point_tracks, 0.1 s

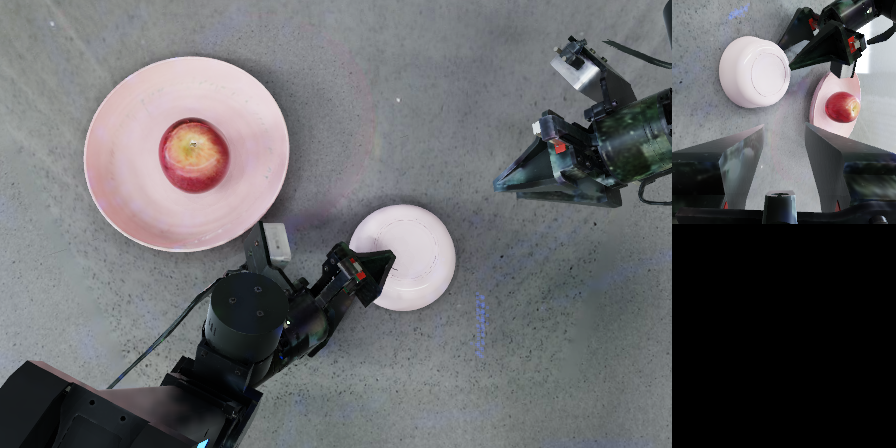R 158 -32 567, -67 28 69, -74 -19 -64, 33. L 32 57 675, 67 -38 64, -42 52 75, 83. Camera 719, 0 -22 -98
0: (656.7, 136.3, 0.484)
1: (534.2, 194.1, 0.584)
2: (500.2, 180.4, 0.550)
10: (282.7, 334.3, 0.599)
11: (345.2, 299.8, 0.714)
12: (390.5, 254.5, 0.637)

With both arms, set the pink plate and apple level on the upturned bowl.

0: (656.5, 136.4, 0.484)
1: (534.3, 194.2, 0.584)
2: (499.8, 180.2, 0.549)
10: (256.8, 350.7, 0.593)
11: (325.2, 313.0, 0.707)
12: (369.2, 270.1, 0.628)
